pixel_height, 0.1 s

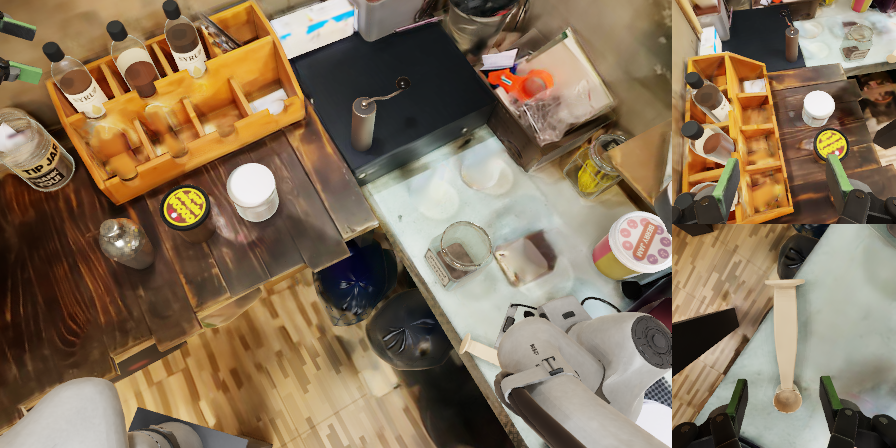R 358 947 121, -13 99 6, 42 0 91, 68. L -422 519 481, 68 69 24, 34 0 -94, 77. Camera 1051, 0 92 39, 100 0 0

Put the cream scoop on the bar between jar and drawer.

R511361058501501500488 L034054532500500500500
